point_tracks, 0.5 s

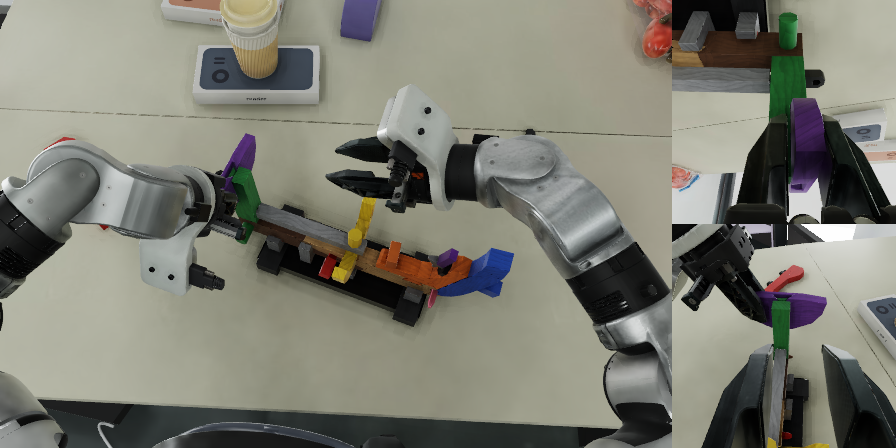R 5 -56 539, -90 -11 41, 28 -87 40, 24. L -124 -20 615, 18 -2 98, -93 -32 16, 12. Camera 683, 0 -41 -91
0: (467.4, 173.8, 0.490)
1: (334.9, 184.8, 0.530)
2: (347.8, 146.1, 0.548)
10: (170.8, 203.8, 0.497)
11: (209.4, 200.8, 0.618)
12: (235.6, 210.1, 0.613)

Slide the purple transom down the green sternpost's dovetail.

0: (467.4, 173.8, 0.490)
1: (334.8, 184.8, 0.530)
2: (347.7, 146.1, 0.548)
10: (171.7, 205.0, 0.499)
11: (205.1, 199.2, 0.620)
12: (241.7, 212.3, 0.613)
